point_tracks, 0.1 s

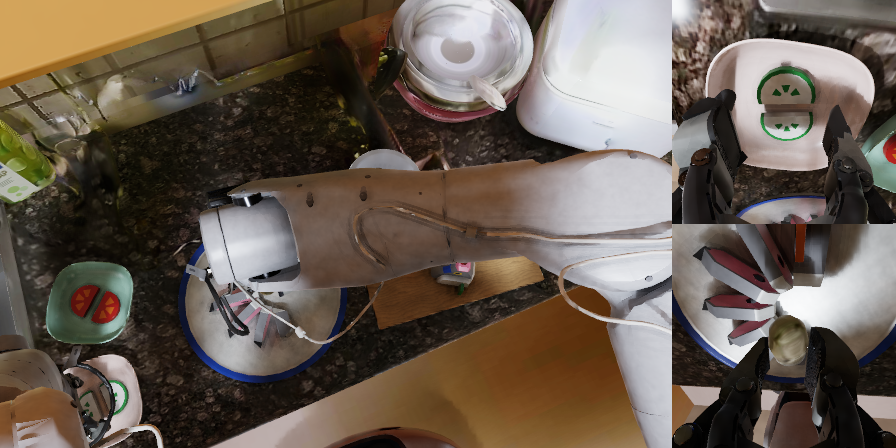R -104 84 745, -11 28 95, 95 -26 18, 29. L -362 264 722, -12 39 91, -48 -83 30, 61. Camera 812, 0 -33 -94
0: (262.4, 263.9, 0.630)
1: (249.0, 285.8, 0.740)
2: (281.1, 276.4, 0.749)
10: (48.5, 403.3, 0.612)
11: (73.0, 383.1, 0.734)
12: (91.8, 436.3, 0.710)

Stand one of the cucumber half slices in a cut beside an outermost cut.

0: (261.2, 264.5, 0.631)
1: (257.5, 282.9, 0.744)
2: (270.8, 279.6, 0.747)
10: (48.4, 403.6, 0.612)
11: (72.9, 383.1, 0.734)
12: (91.8, 436.7, 0.709)
